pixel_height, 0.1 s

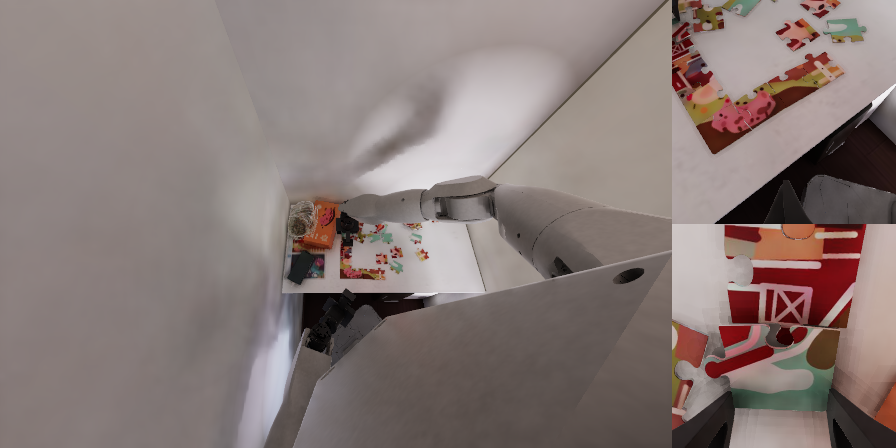R 51 964 424, 2 100 0, -100 2 0, 49. L 44 847 104, 47 63 62, 79 1 -61, 0. Base. Head -38 65. Camera 983, 0 90 44, 100 0 0

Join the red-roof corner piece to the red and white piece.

R346232017500501500495 L348298136500500500500 B500500500
